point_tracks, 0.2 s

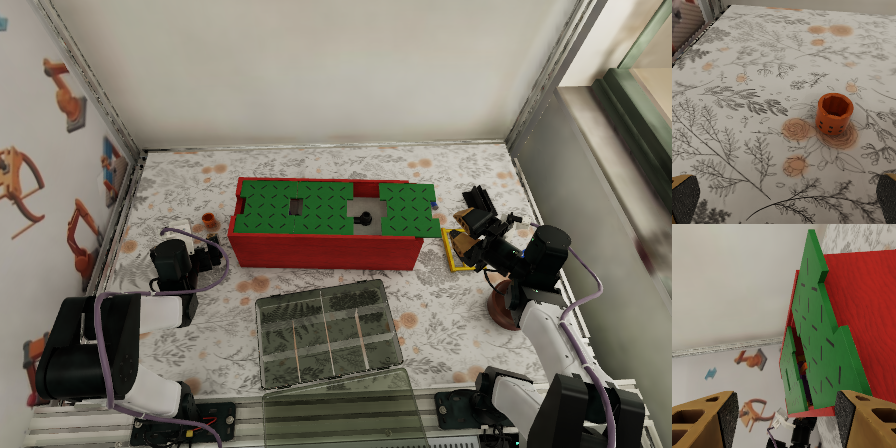R 252 3 809, -63 -54 56, 6 68 73, 50. L -355 45 936, -24 -49 84, 97 -20 16, 93. Camera 879, 1 -54 -84
0: (507.2, 259.5, 0.742)
1: (459.8, 213.4, 0.783)
2: (454.0, 236.5, 0.834)
10: (184.5, 272.6, 0.836)
11: (212.7, 238.1, 0.945)
12: (164.6, 247.7, 0.928)

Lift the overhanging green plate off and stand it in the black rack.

0: (507.0, 261.4, 0.755)
1: (458.9, 216.7, 0.777)
2: (451.4, 236.1, 0.834)
10: (184.5, 272.7, 0.836)
11: (212.7, 238.0, 0.945)
12: (164.6, 247.6, 0.927)
